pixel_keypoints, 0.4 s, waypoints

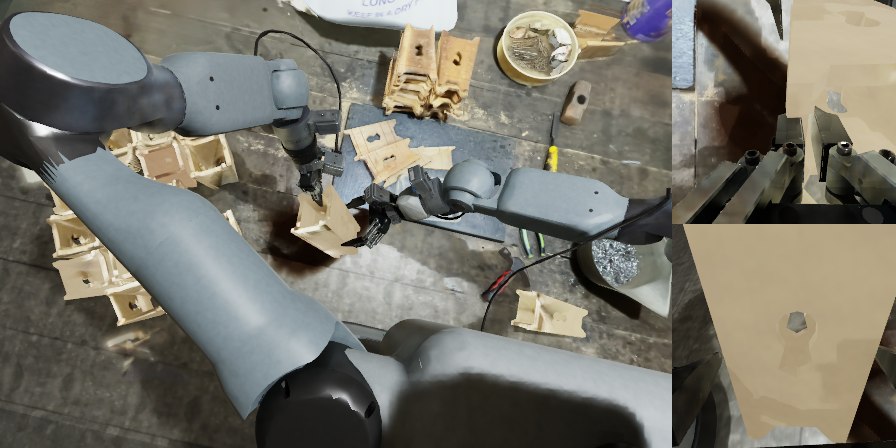R 14 6 847, -83 27 48, 4 -84 55, 101. L -36 -51 841, 19 60 78, -12 80 -59, 7. Camera 1069, 3 -21 -98

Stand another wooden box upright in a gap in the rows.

R591475455542534461543464466 L444397462454457477457447471
